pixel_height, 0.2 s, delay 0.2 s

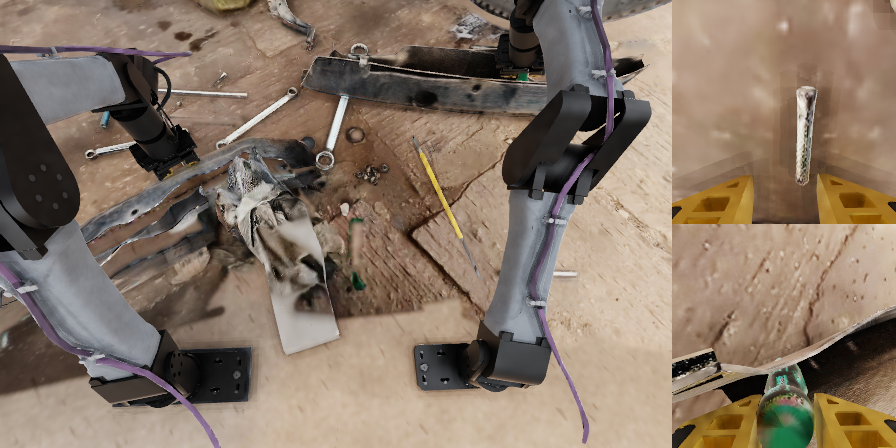R 404 493 517, 50 82 27, 84 -40 -36, 22. L -309 572 319, -2 100 -1, 81 2 59, 29. Camera 584, 2 94 33, 100 -2 0

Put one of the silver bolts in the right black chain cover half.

R524071091500500500497 L181162011512500506499
